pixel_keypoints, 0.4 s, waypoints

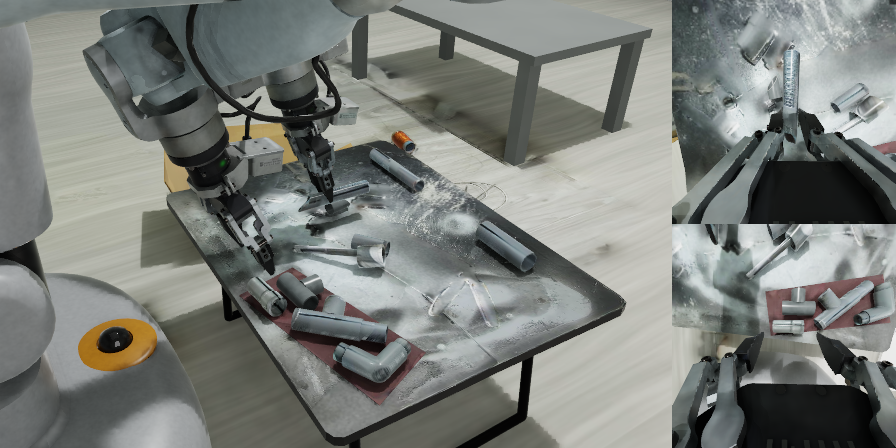R -101 39 817, 25 70 67, 58 44 -68, 71. L -15 -46 1010, 23 74 63, 49 48 -73, 20. Camera 823, 0 -84 -54

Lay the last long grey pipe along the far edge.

R385441500402521502440574498 L471350494494452500487441489
